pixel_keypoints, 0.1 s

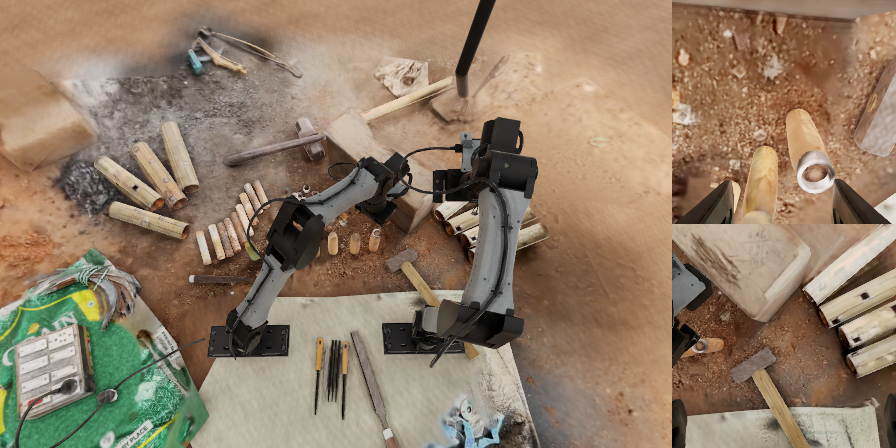R 275 -75 785, 1 2 100, 100 1 -1, 98. L 116 -21 1025, 11 38 92, 75 58 -33, 48. Camera 1064, 0 -46 -89

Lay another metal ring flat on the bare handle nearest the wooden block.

R642439500595450500648451500 L522441541531471545514461535
